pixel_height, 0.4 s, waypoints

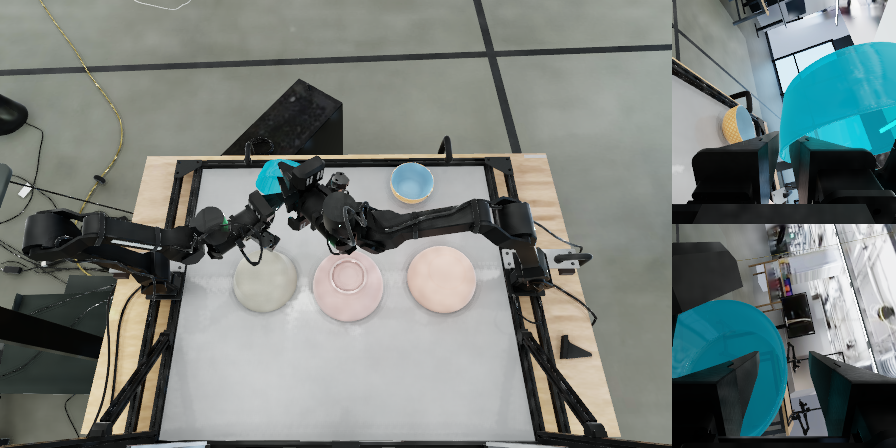R -122 685 434, -66 -1 75, 17 -98 13, 38. L -131 798 445, 77 4 64, 24 -95 -23, 7. Camera 1016, -2 91 42, 100 2 0

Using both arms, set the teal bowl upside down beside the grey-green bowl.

R282174329500500500495 L285196218500500500493
